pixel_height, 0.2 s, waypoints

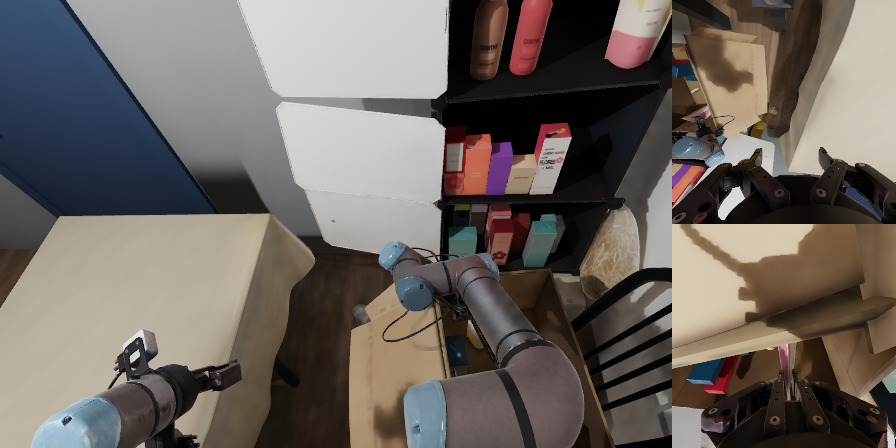R 179 1047 436, 70 66 -27, 36 0 93, 13. L -362 664 212, -1 86 51, -100 1 -5, 88. Camera 1254, -16 79 59, 98 20 0

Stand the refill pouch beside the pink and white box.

R486300281500500500487
